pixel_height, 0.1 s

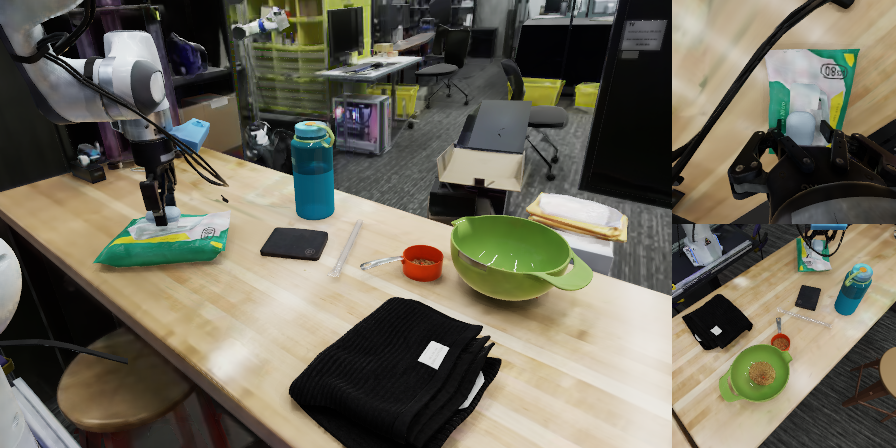R -357 407 841, 0 100 1, 7 1 -100, 71. Camera 473, -1 46 89, 100 3 0

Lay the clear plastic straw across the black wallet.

R165210078500500500499
